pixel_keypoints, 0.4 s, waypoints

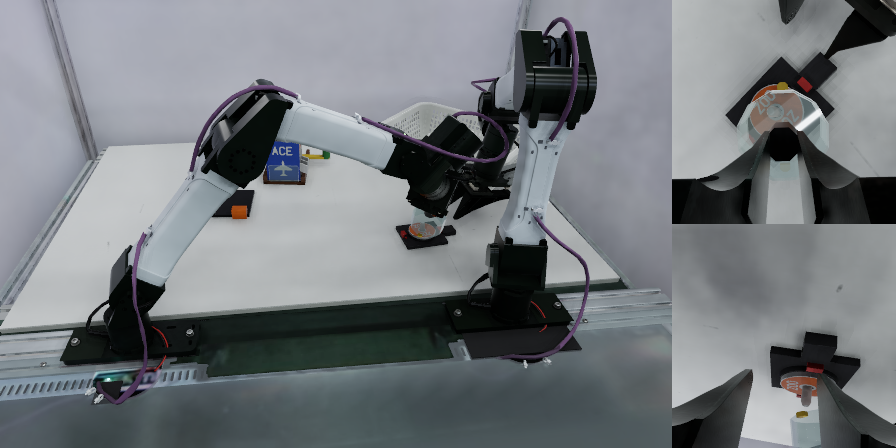R 256 -34 1050, -19 80 57, 26 60 -75, 47. L 189 -35 966, 32 4 95, 86 41 -31, 22. Camera 607, 0 -83 -56

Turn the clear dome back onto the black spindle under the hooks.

R639416494612477491627505482 L585470509599479512590473505
